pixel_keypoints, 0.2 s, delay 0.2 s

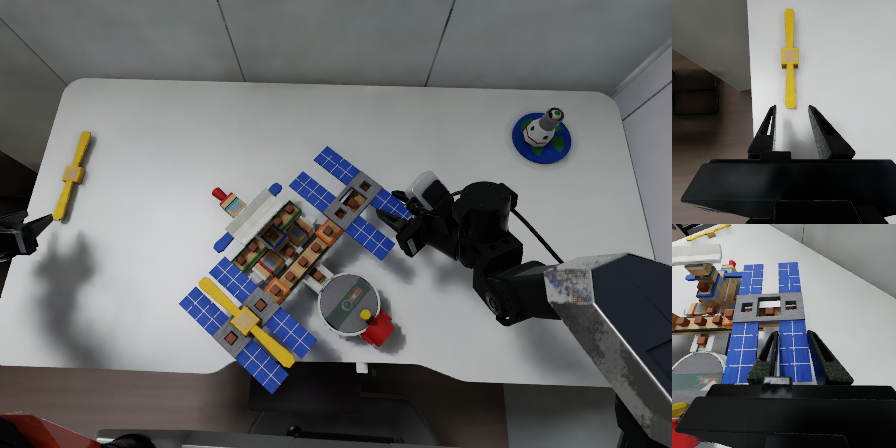R 89 -32 631, -64 -40 65, 67 -71 23, 36. L -525 -12 667, 7 -44 89, 100 9 -3, 41. Camera 690, 0 -32 -95

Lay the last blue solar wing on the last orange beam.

R614519509551480514558468501 L142542500219492500183488500
